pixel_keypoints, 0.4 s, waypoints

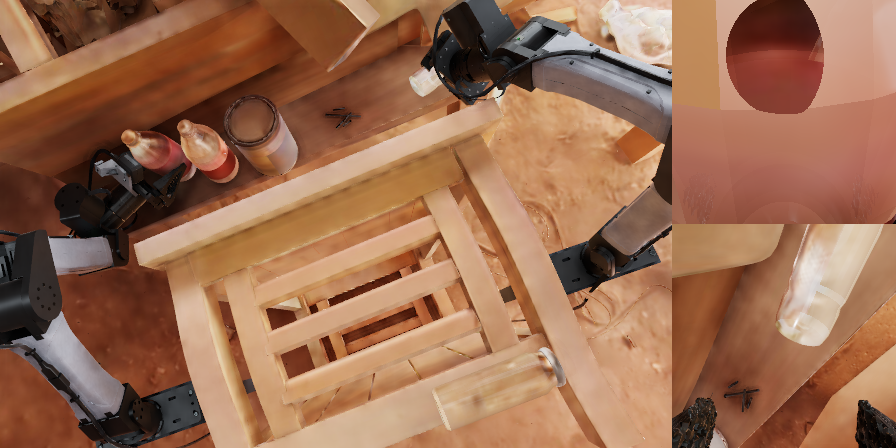R 191 -275 849, -24 -20 95, 78 55 31, 70. L -332 -131 922, 65 -73 22, 76 61 -21, 70. Camera 890, -9 -25 -97

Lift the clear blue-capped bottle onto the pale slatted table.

R630278565601249559623305552 L289467501347419503322386497
